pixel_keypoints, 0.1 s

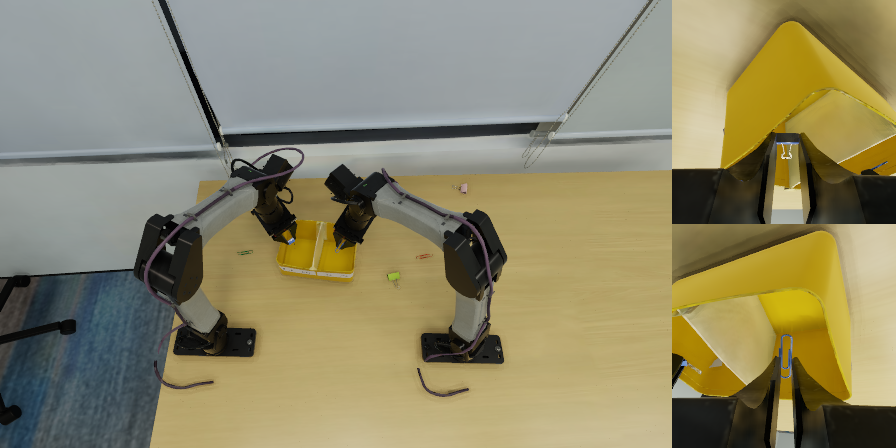R 16 50 978, -16 37 92, 85 53 -6, 9. L -127 35 993, 12 39 91, 82 -56 13, 18. Camera 989, 0 -48 -88

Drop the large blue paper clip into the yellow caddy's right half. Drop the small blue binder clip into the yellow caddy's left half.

R515504499502525499509530500 L441496492458519492451525494
